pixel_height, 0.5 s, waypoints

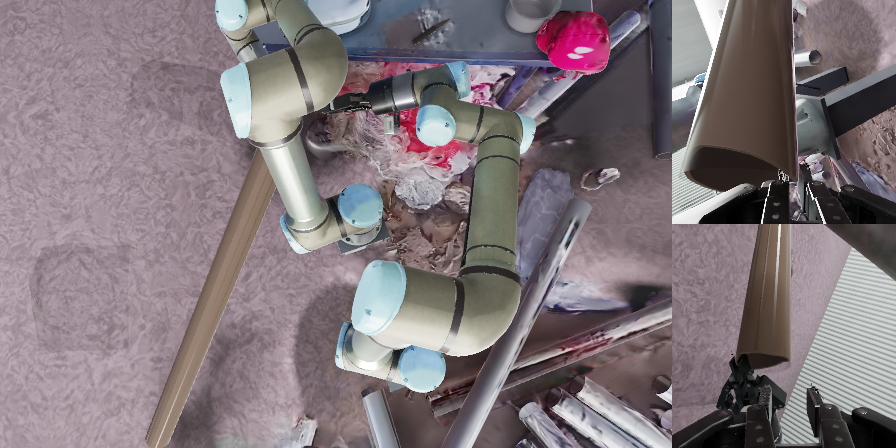R -15 893 453, -89 45 2, -43 -83 -35, 32. L -126 1027 485, 50 31 -81, 19 87 45, 11. Camera 1661, 0 98 18, 100 0 0

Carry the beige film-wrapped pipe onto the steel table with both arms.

R310101764500501501500 L299109662496509487489
